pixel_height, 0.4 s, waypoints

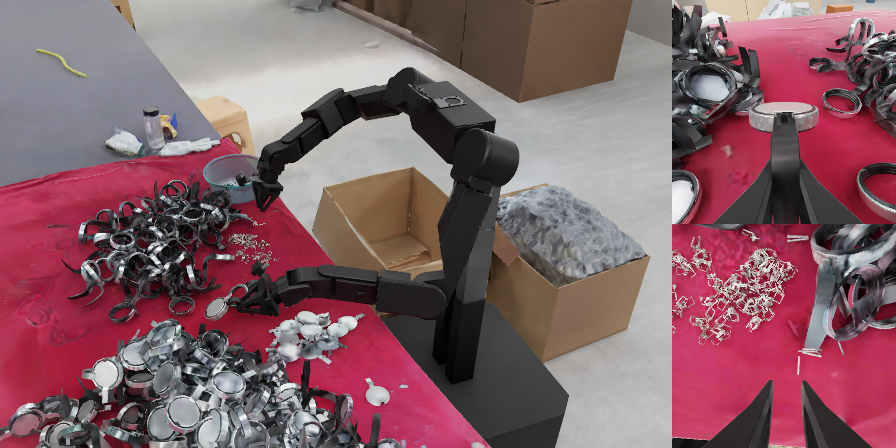R -231 1157 1788, -25 95 -18, -48 4 88, 21. L -240 1149 1310, -93 35 -13, -14 0 99, 16. Camera 1233, 0 56 83, 100 0 0

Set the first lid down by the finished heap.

R260211054504502500499 L236326037501498497484
